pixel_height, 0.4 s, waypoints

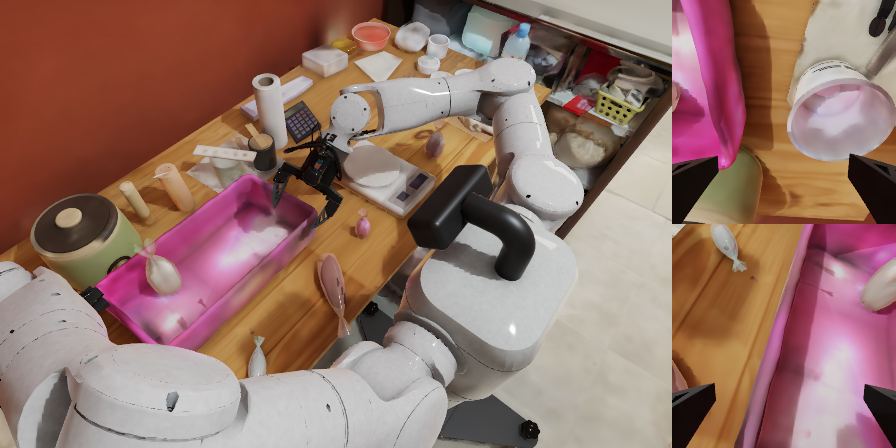R -93 716 551, -50 71 -49, -85 -31 43, 89. L -454 661 253, -34 91 25, -58 0 -81, 89. Camera 868, 0 81 59, 100 0 0

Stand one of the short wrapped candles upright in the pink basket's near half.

R271281129505451503499 L070333206500500500501
